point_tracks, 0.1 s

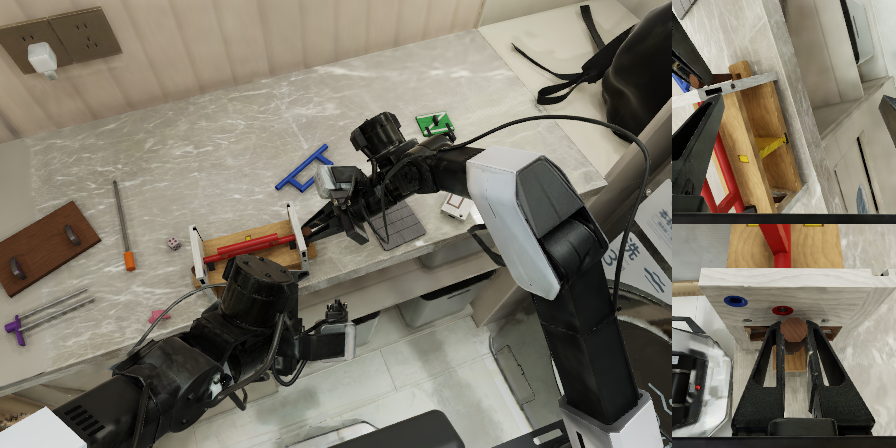R -40 13 695, -83 47 30, -29 -82 49, 15. L -47 119 599, 34 -5 94, -3 100 6, 99. Camera 675, 0 -52 -85
0: (375.5, 194.5, 0.659)
1: (313.4, 241.3, 0.686)
2: (307.6, 223.1, 0.703)
10: (256.4, 337.1, 0.486)
11: (300.1, 354.2, 0.603)
12: (302.1, 267.9, 0.595)

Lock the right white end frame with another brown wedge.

0: (375.8, 195.7, 0.665)
1: (312.4, 237.8, 0.695)
2: (309.2, 227.3, 0.705)
10: (256.5, 337.1, 0.486)
11: (300.1, 354.3, 0.603)
12: (302.1, 267.9, 0.595)
